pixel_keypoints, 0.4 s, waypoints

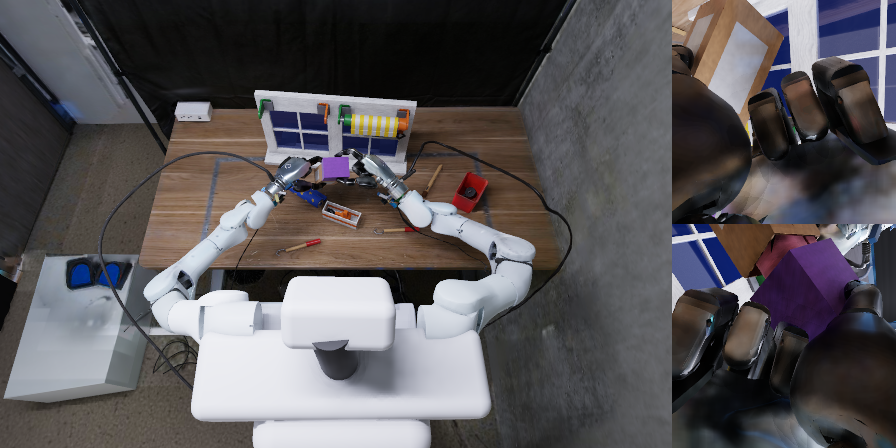R 11 -169 1234, -98 6 20, 5 100 -2, 58, tips -29 -128 246, -28 -202 247, -5 -142 145, 20 -138 143, 37 -147 131. L -43 -164 1355, 70 8 71, 4 -100 8, 50, tips -46 138 233, -48 201 231, -20 155 132, 0 156 130, 15 166 116. Camera 1308, -2 -46 -89

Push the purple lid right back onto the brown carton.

R543414504504405501504432501t500500500i500500500r500500500 L461419502487418501487439502t500500500i500500500
